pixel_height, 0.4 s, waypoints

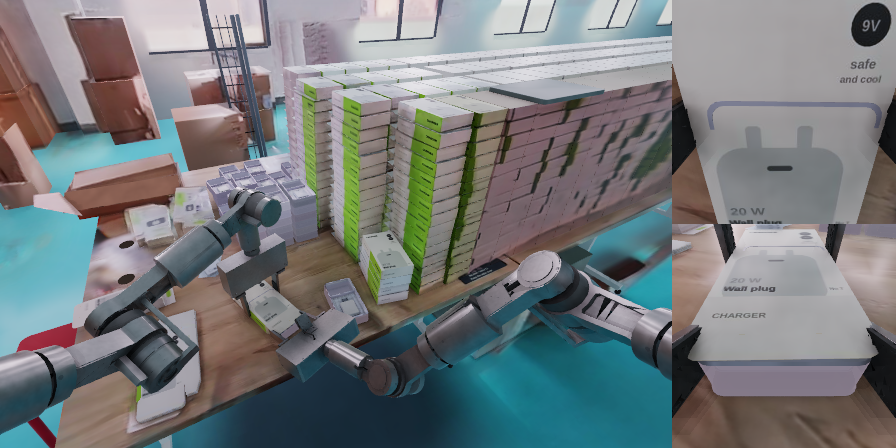R -123 658 517, -64 39 66, 72 0 70, 76. L -201 659 592, 1 100 0, 70 -1 71, 86. Base. Camera 680, 0 57 82, 100 0 0

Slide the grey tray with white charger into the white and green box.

R287324021500500500511 L262301021500500500497 B500500500
